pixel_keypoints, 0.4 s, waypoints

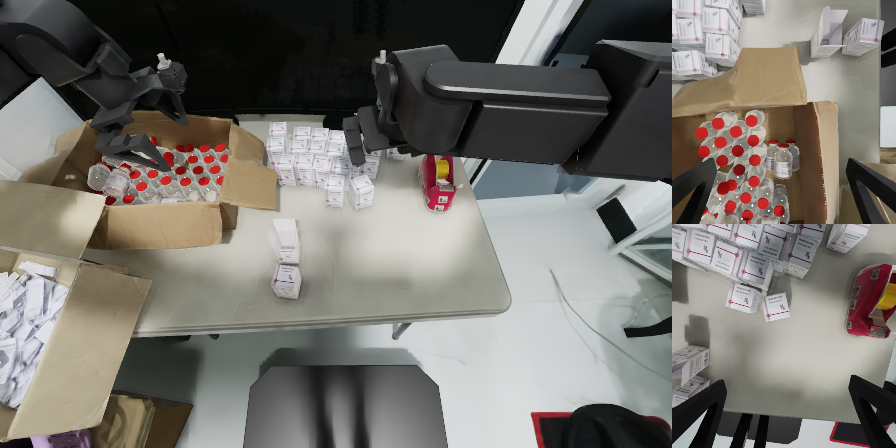R 81 -112 489, -4 27 96, 98 -19 10, 93. L -263 -132 478, 33 48 82, -3 87 -50, 99. Base. Camera 591, 0 -49 -87

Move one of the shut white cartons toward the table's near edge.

R553344636511412602561393609 L265279500325420500348339500 B500500500
